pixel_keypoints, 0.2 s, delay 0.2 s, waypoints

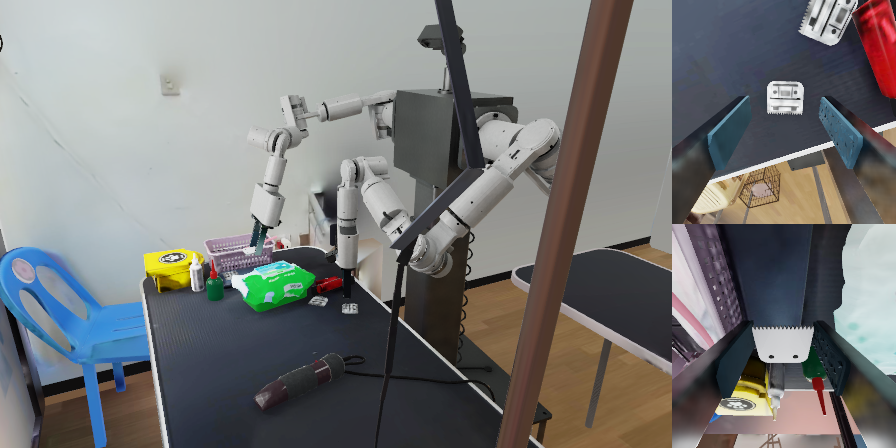R -240 70 1400, -27 94 21, 43 31 -85, 45. L 28 169 1249, -1 94 34, -3 -34 94, 56. Camera 653, 0 -94 -34

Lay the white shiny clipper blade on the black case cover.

R426491511414541509419552514 L512535502512587506512609500
